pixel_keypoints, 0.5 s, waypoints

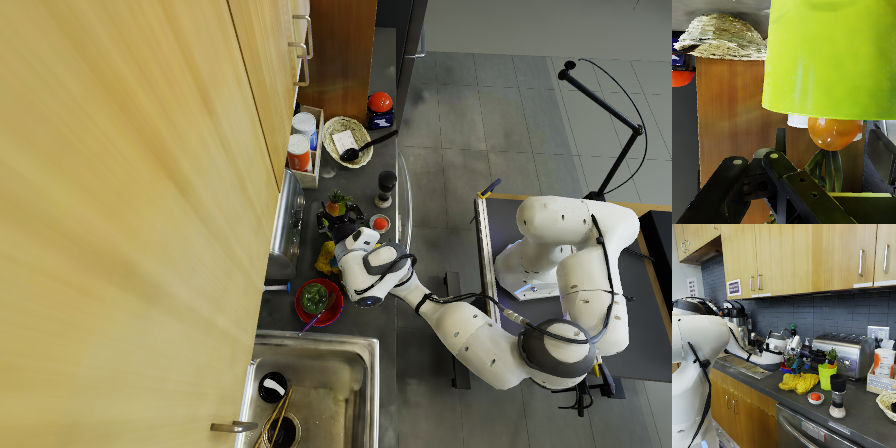R -8 -66 1103, -26 -75 61, -96 24 -12, 61. Camera 1226, -1 -45 -89

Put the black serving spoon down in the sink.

R528547407524495423503513435
